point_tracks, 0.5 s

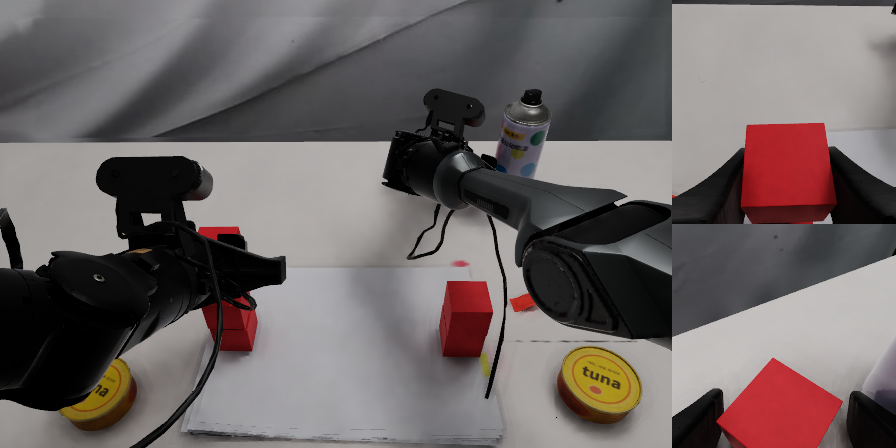R 190 -89 757, 47 -7 88, 83 36 -42, 66. L -116 28 486, 11 -13 98, 99 0 -11, 40. Camera 488, -4 -73 -69
0: (438.3, 162.1, 0.651)
1: (435.6, 157.0, 0.775)
2: (488.7, 174.4, 0.739)
10: (159.7, 283.3, 0.368)
11: (246.0, 252.6, 0.483)
12: (186.8, 252.3, 0.489)

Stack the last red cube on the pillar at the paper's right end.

0: (437.5, 162.6, 0.652)
1: (434.2, 157.8, 0.776)
2: (487.3, 175.1, 0.740)
10: (163.9, 299.3, 0.363)
11: (224.6, 262.3, 0.481)
12: (204.2, 262.4, 0.482)
